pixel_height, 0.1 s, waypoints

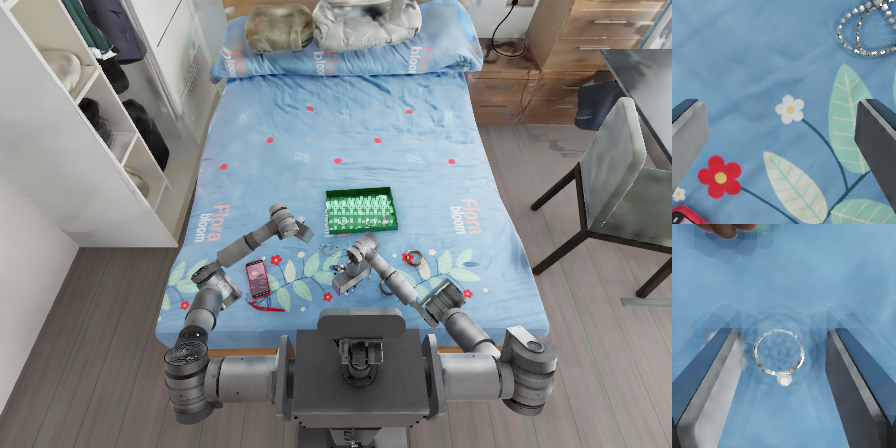R 28 1373 621, -3 100 7, 81 -2 59, 30. L -172 1229 781, 11 95 29, 84 7 -53, 54. Camera 1382, -2 83 56, 100 2 0

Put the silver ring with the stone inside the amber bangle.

R351288005500501500501 L299235153500501500500
